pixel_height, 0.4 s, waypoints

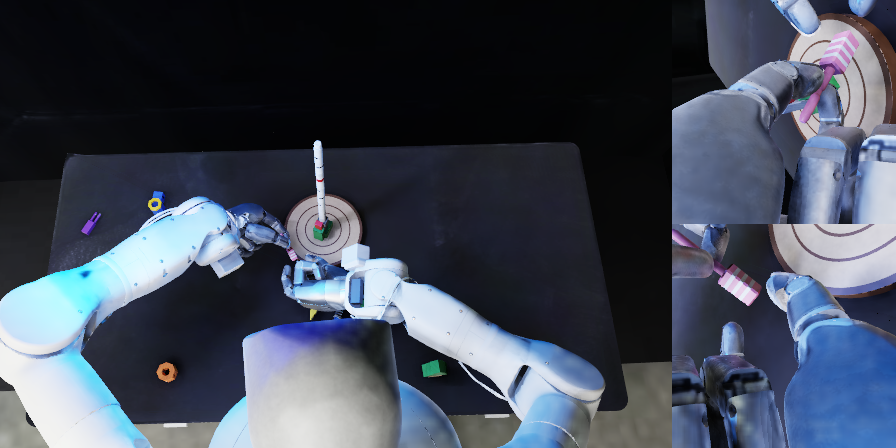R -83 1145 360, -46 40 79, 87 5 48, 34, tips -48 -73 202, -46 -116 201, -26 -75 100, -5 -78 94, 13 -85 83. L -102 1132 400, 76 58 -29, -33 73 59, 3, tips -37 90 189, -38 99 190, -25 76 99, -4 79 94, 15 84 84. Camera 1231, -1 93 36, 100 1 0

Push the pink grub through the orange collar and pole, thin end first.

R305272095508499503503l500500500 L291246105494500497497t500500500
